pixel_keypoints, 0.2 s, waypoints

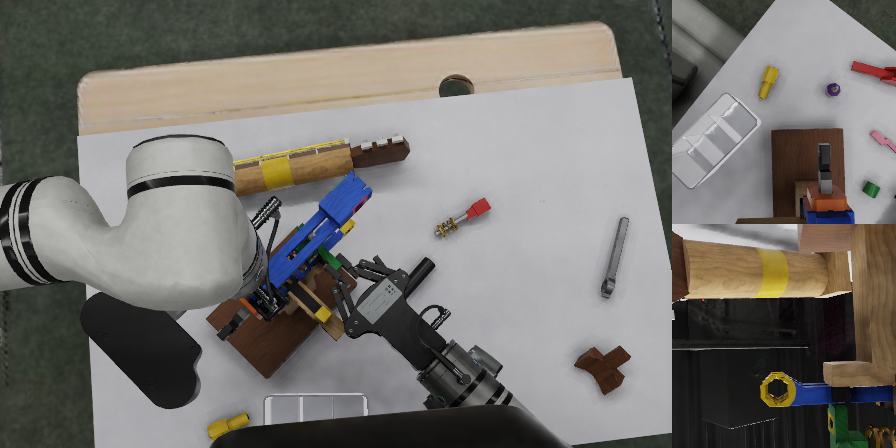R 3 47 807, -71 -67 19, -70 70 -15, 9. L -80 59 718, 1 21 98, -71 -69 15, 27. Camera 1018, 0 -19 -98

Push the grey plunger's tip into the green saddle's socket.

R584683500509556499496576501 L404568501400575499431622501
